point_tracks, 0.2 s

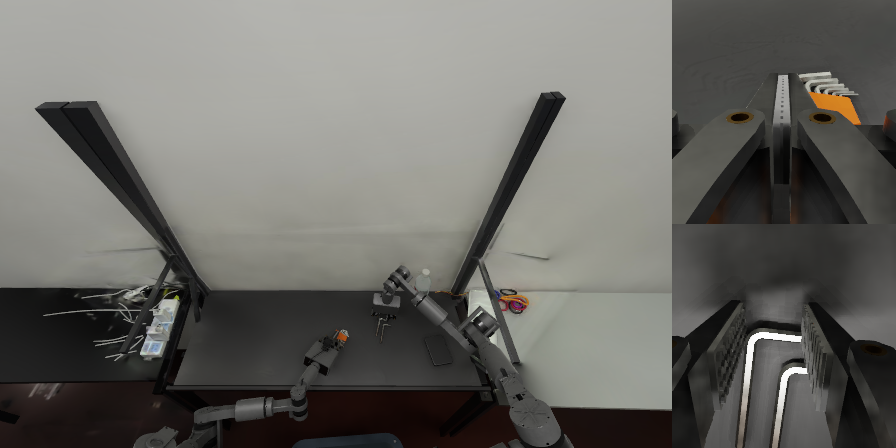R 199 395 1272, 5 57 82, 99 10 -14, 29. L 1 450 1217, 37 -21 91, 90 32 -29, 0. Camera 1213, -3 -70 -72
0: (385.1, 307.4, 1.173)
1: (377.0, 316.3, 1.275)
2: (388.8, 318.0, 1.268)
10: (324.5, 352.8, 1.108)
11: (338.6, 336.1, 1.214)
12: (334.1, 333.9, 1.220)

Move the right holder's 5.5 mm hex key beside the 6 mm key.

0: (385.1, 307.4, 1.173)
1: (375.3, 316.0, 1.276)
2: (390.6, 318.2, 1.267)
10: (324.7, 352.9, 1.109)
11: (338.4, 336.9, 1.217)
12: (333.9, 334.8, 1.222)
